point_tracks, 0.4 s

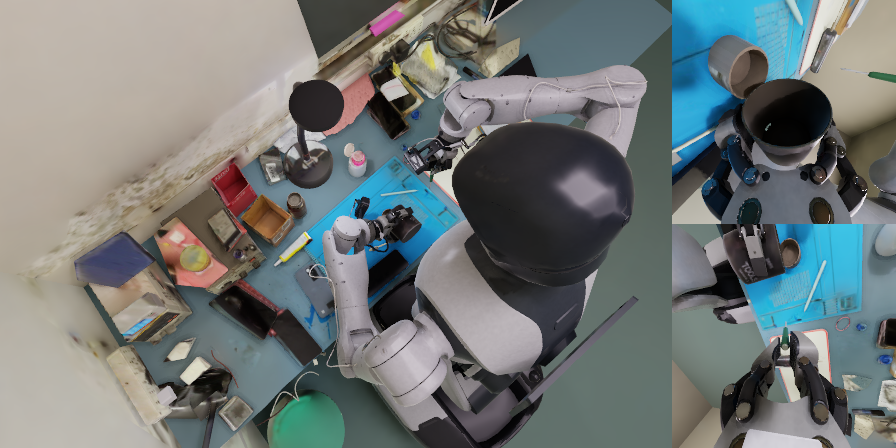R 282 -156 1179, -14 55 82, -43 -78 45, 12. L 211 -6 1267, 78 -17 60, 34 -68 -65, 95. Camera 1296, -1 -27 -96
0: (447.6, 141.1, 1.080)
1: (435.4, 174.6, 1.172)
2: (429.6, 166.7, 1.186)
10: (375.3, 228.9, 1.196)
11: (411.5, 209.2, 1.230)
12: (395.1, 234.1, 1.304)

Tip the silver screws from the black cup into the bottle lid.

0: (447.7, 141.2, 1.080)
1: (434.4, 173.1, 1.174)
2: (430.7, 168.2, 1.183)
10: (370.5, 223.2, 1.200)
11: (405.2, 209.0, 1.241)
12: (397.2, 227.4, 1.285)
